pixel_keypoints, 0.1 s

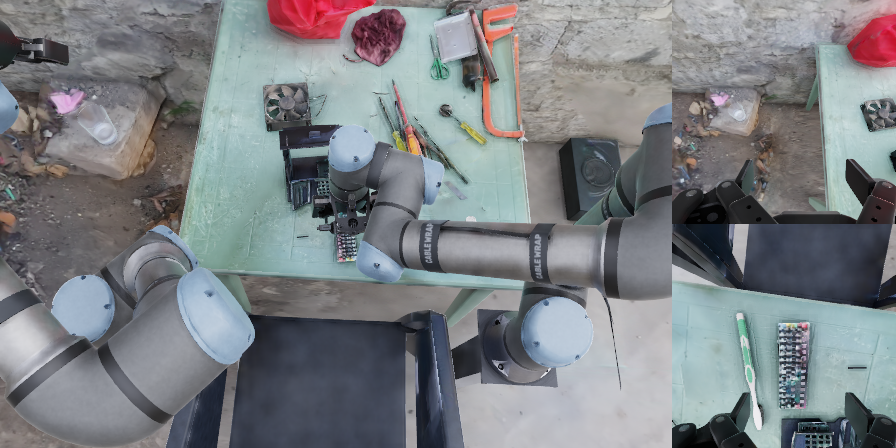R 24 -13 1077, 0 37 93, -100 7 -3, 87. L -498 -278 818, 0 -16 99, 100 3 1, 87. Camera 1108, 1 -37 -93

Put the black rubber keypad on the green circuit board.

done
